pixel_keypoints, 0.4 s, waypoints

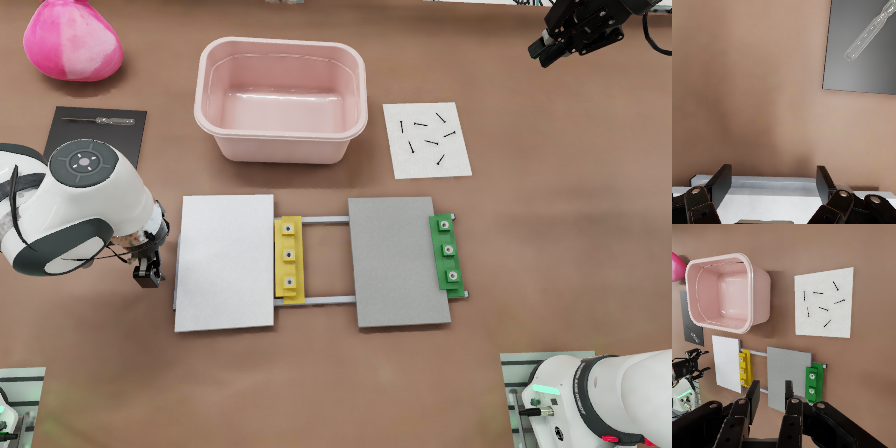R 312 -254 664, -56 40 72, 82 17 54, 25. L -327 59 831, -11 38 92, -6 -92 38, 81. Camera 859, 10 -37 -92

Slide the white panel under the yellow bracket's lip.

R789155500699240502714255498 L318518523338512520334591520
